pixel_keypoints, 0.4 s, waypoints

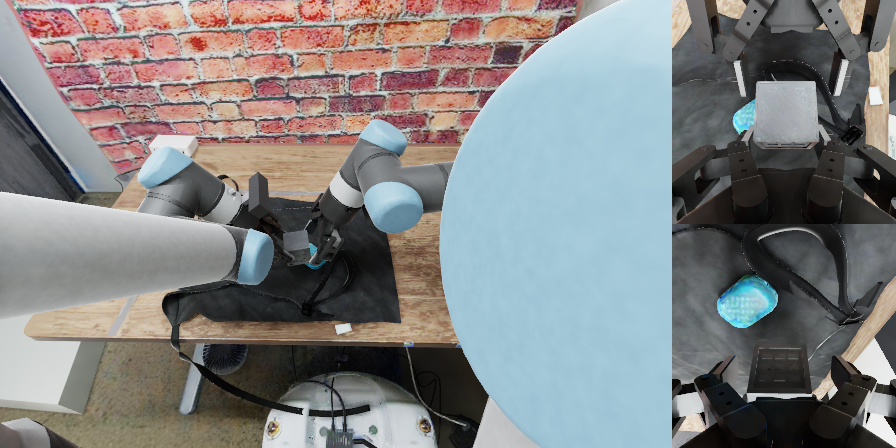R -53 47 690, -48 67 58, 19 72 -67, 82. L -110 48 683, 57 48 67, 19 72 -67, 49. Camera 654, -1 -68 -73

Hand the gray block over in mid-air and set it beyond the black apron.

R518473474491497496486553488 L339476526388525543389510504
